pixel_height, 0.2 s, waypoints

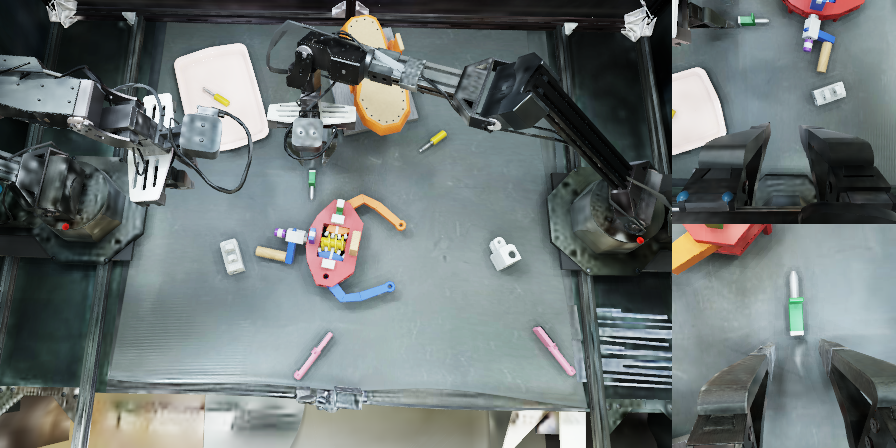R -35 903 387, -1 87 -50, -100 1 4, 33. L -213 738 292, 32 95 0, -2 0 -100, 24. Camera 937, 1 96 28, 100 -1 0

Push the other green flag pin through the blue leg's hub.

R313167024500499500501 L191174199500500500501
